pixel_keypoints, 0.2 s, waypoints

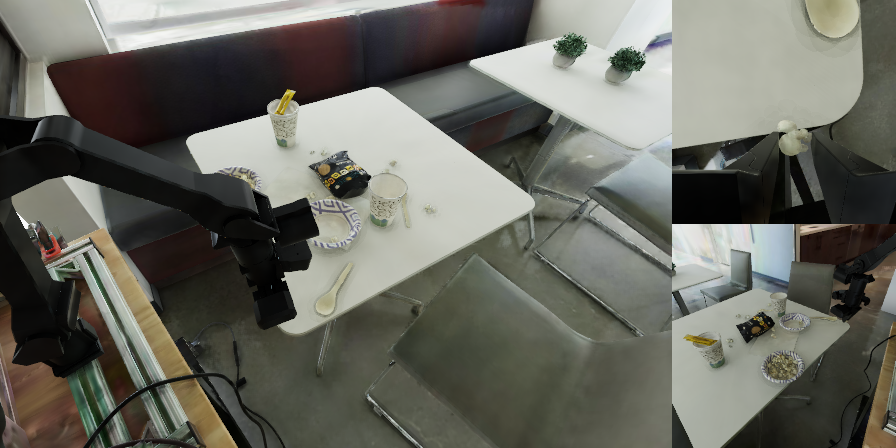R -119 130 623, 7 62 78, 36 71 -60, 21. Camera 622, 3 -66 -75

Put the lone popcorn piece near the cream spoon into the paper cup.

R431531510447571508452593515
